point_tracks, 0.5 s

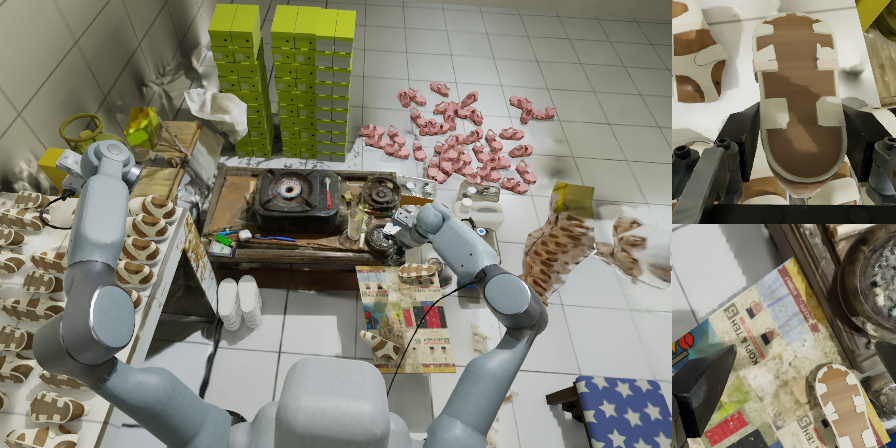R 182 104 1391, -30 40 87, 43 -76 49, 88. L -609 -30 1052, -54 29 79, 25 -84 48, 47. Camera 1338, 3 -57 -82
0: (405.6, 242.2, 1.286)
1: (383.9, 267.9, 1.364)
2: (395.6, 242.5, 1.417)
10: (101.2, 196.0, 0.957)
11: (104.0, 201.7, 1.068)
12: (90.2, 223.2, 1.036)

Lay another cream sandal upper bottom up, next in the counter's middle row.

0: (418.4, 250.8, 1.369)
1: (409.9, 279.2, 1.447)
2: (412.5, 251.5, 1.500)
10: (72.5, 202.2, 0.993)
11: (68.4, 221.4, 1.082)
12: (64.2, 227.8, 1.069)
